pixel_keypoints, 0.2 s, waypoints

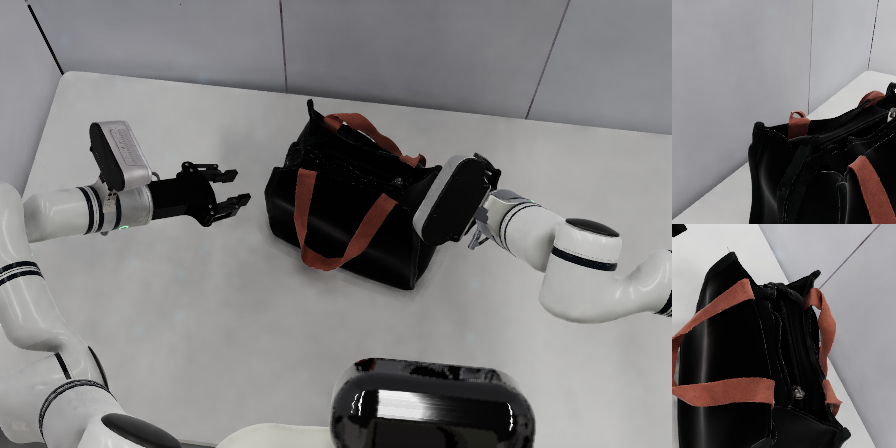R 153 -44 1085, -21 -24 95, 48 -87 -11, 60. L -140 -48 1162, 76 -15 63, 47 80 -37, 35. Camera 1224, 0 -43 -90

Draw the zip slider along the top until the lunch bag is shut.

done
